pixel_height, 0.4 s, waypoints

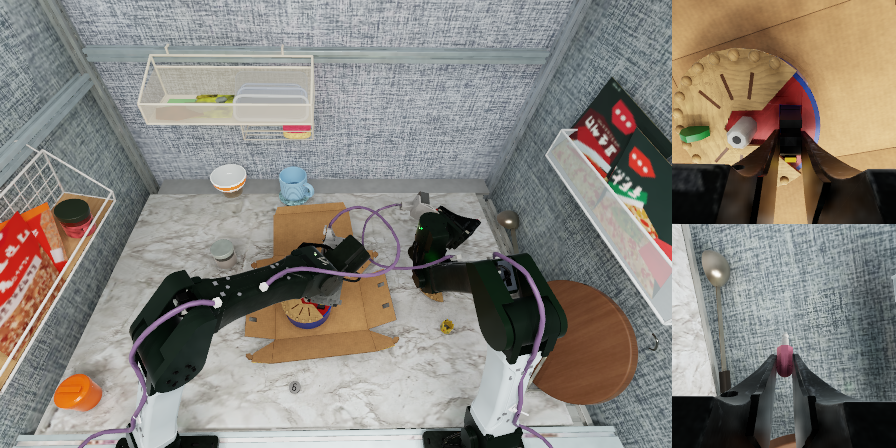R 355 627 545, 69 3 72, 20 -97 -16, 13. L -21 733 392, -2 87 50, 98 11 -15, 16. Camera 806, 1 76 65, 100 -1 0

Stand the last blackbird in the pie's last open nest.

R472223179500500500487 L324297070497502489484
